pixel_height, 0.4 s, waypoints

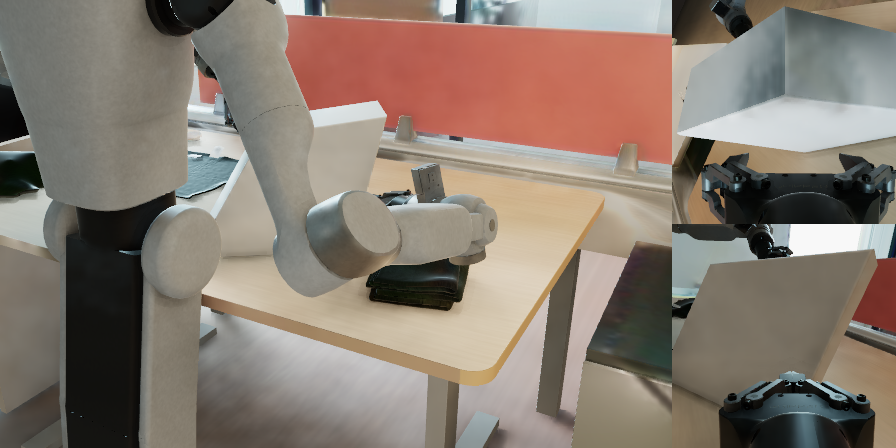R 43 459 1246, -49 16 86, 85 -10 51, 0. L -145 375 1484, 64 63 -44, -72 69 -6, 102. Camera 594, 0 38 93, 100 1 0

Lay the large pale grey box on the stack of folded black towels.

R385198130499479484500 L254114250508500491500
